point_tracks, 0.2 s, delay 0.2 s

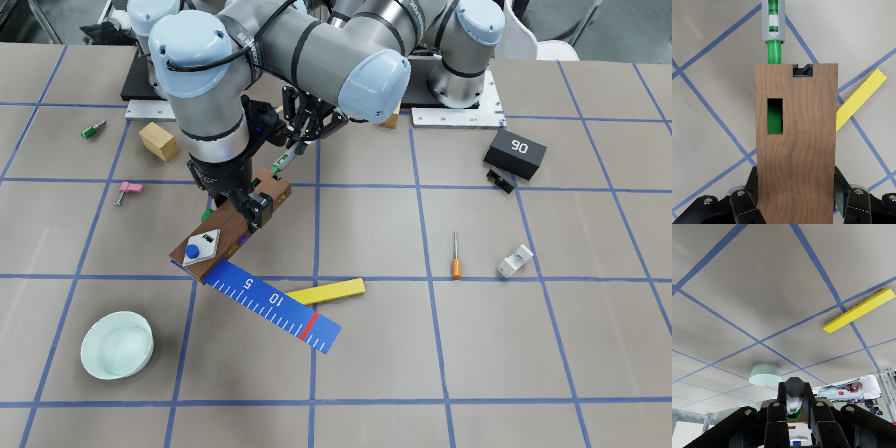R -70 -141 743, -44 85 29, 82 51 -26, 18. L -156 -13 663, -5 52 85, 82 51 -26, 63. Camera 803, 5 -51 -86
0: (325.7, 81.8, 0.709)
1: (288.4, 140.6, 0.748)
2: (305.2, 150.3, 0.738)
10: (225.3, 168.5, 0.561)
11: (258.4, 229.4, 0.652)
12: (218.9, 203.1, 0.674)

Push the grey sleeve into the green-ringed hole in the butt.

0: (323.8, 83.7, 0.706)
1: (290.4, 144.9, 0.743)
2: (299.3, 150.1, 0.738)
10: (225.4, 168.8, 0.561)
11: (248.7, 223.1, 0.657)
12: (228.3, 209.6, 0.669)
